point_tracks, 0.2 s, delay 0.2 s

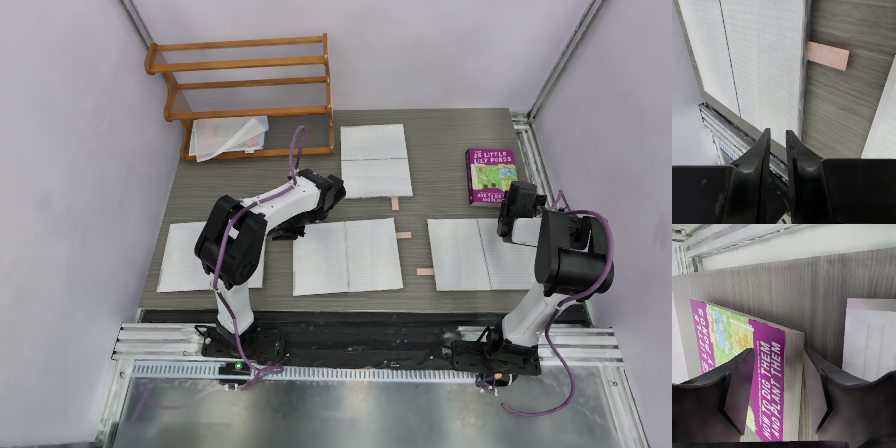R 508 -61 1051, 60 -27 75, 1 94 33, 39. L -163 26 970, -62 15 77, 77 28 57, 10. Camera 949, -5 -47 -88
0: (502.8, 213.1, 0.961)
1: (515.5, 192.6, 1.041)
2: (512.3, 212.5, 1.061)
10: (299.0, 227.4, 0.878)
11: (279.1, 235.2, 0.979)
12: (269.2, 232.2, 0.962)

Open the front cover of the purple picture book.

0: (503.7, 204.1, 0.947)
1: (515.4, 182.6, 1.027)
2: (512.4, 202.7, 1.048)
10: (299.0, 227.3, 0.878)
11: (279.1, 235.2, 0.979)
12: (269.2, 232.2, 0.962)
